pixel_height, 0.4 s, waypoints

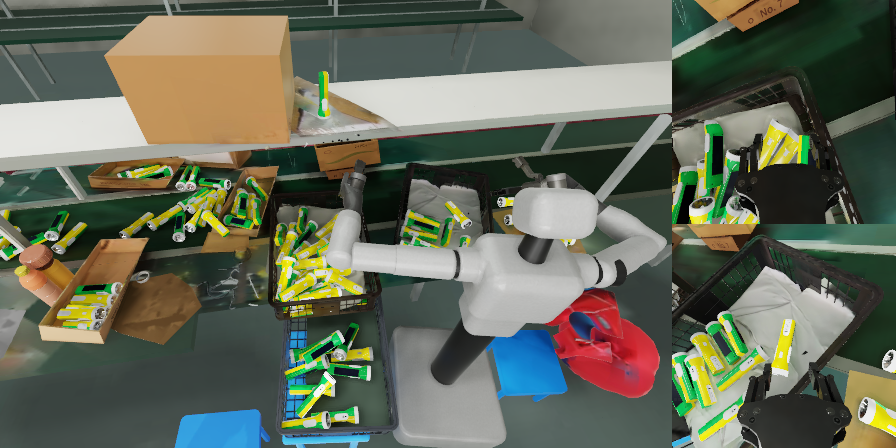R 707 976 1072, -51 67 55, 83 21 51, 50. L 68 1004 1061, -5 81 59, 96 21 -21, 63. Camera 1195, 1 74 67, 100 -1 0

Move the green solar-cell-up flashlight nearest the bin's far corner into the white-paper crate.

R493193219500500500501 L317204130482484528501
